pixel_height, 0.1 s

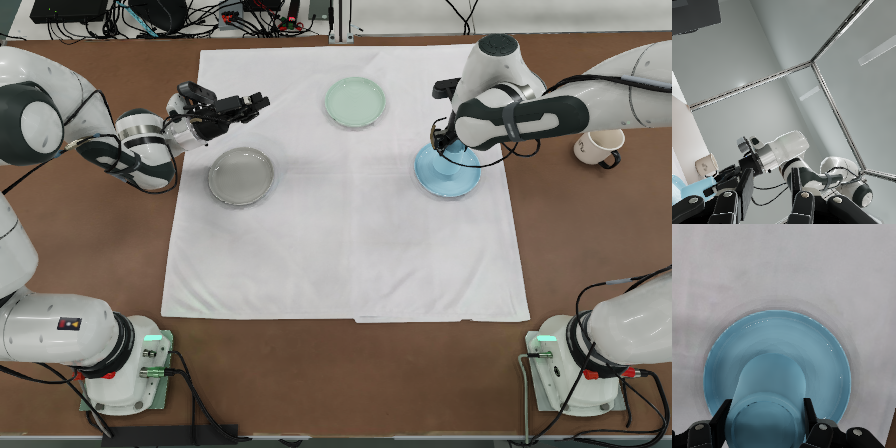R 290 915 581, 1 100 0, 98 -1 19, 62. L -192 762 627, 92 -35 17, -25 -87 -42, 36. Camera 1018, -2 93 38, 100 2 0

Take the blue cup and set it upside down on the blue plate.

R452152097500500500459 L261100257500500500501
